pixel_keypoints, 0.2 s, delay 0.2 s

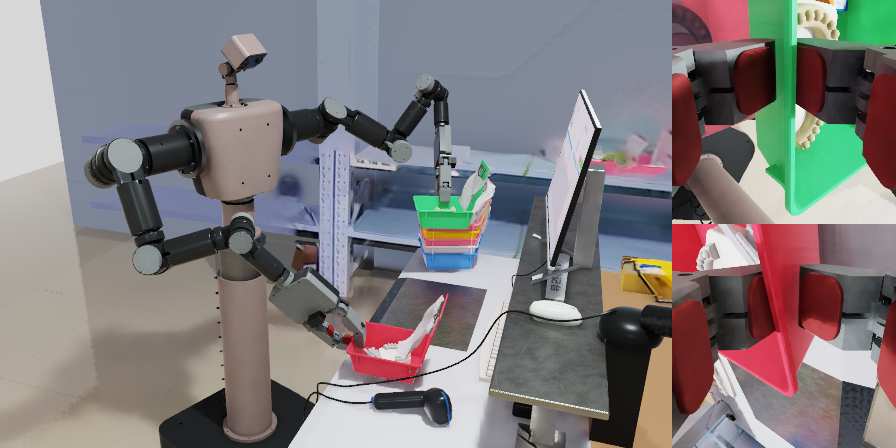R 62 308 1614, 68 64 35, -69 40 60, 9. L 360 -68 2109, -3 94 -34, -6 -34 -94, 10. Base. Head 16 48. Camera 900, 0 -94 -34

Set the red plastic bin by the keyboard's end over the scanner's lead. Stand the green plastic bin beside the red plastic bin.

R490650493525689496519693493 L603443464603492466603496462 B500500499
